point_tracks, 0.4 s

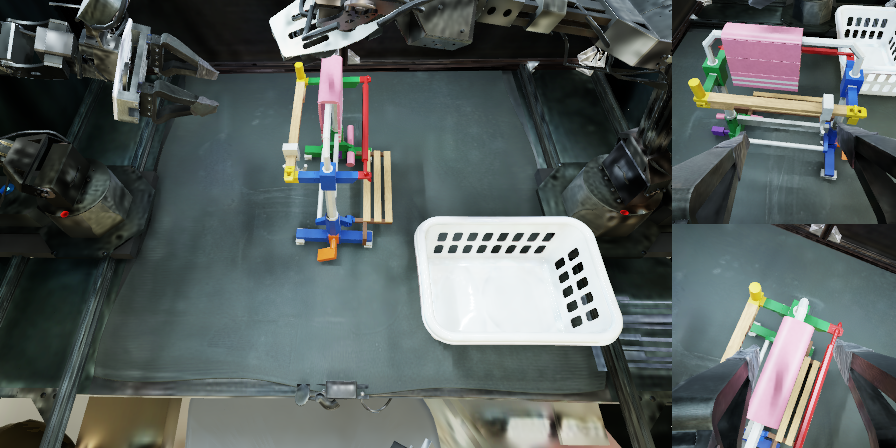R -8 -246 543, -14 -22 96, 92 -38 5, 48. L -172 -183 548, 93 7 36, 14 84 -53, 59. Camera 674, -2 -50 -87
0: (344.6, 17.6, 0.427)
1: (307.0, 51.0, 0.541)
2: (353.5, 32.9, 0.544)
10: (110.5, 71.4, 0.505)
11: (209.3, 109.4, 0.527)
12: (210.8, 70.9, 0.568)

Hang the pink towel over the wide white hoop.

0: (371.9, 9.7, 0.432)
1: (320.4, 65.0, 0.541)
2: (358.5, 38.2, 0.554)
10: (110.5, 71.4, 0.505)
11: (209.2, 109.5, 0.527)
12: (210.9, 70.8, 0.569)
